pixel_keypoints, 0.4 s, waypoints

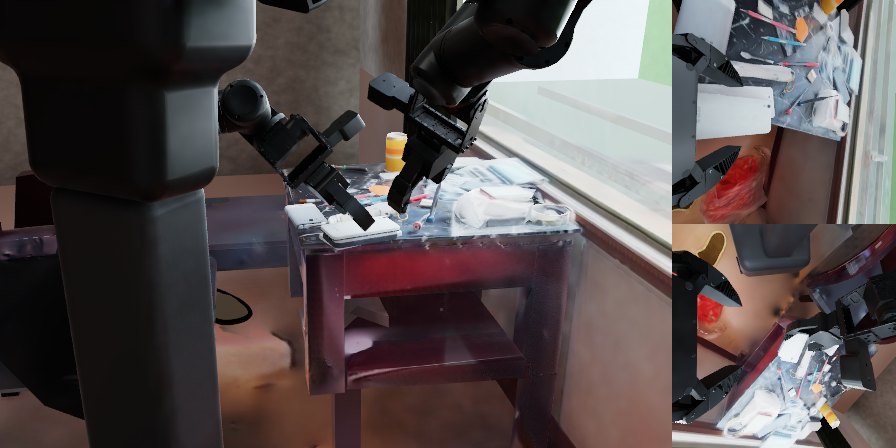R 129 -38 1121, -15 63 76, 66 -51 55, 94. L 52 -1 1300, 59 63 50, 39 32 -86, 94. Camera 484, 0 -94 -34

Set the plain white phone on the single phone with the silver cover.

R596388500556492500597441500 L489443501539518504515491499
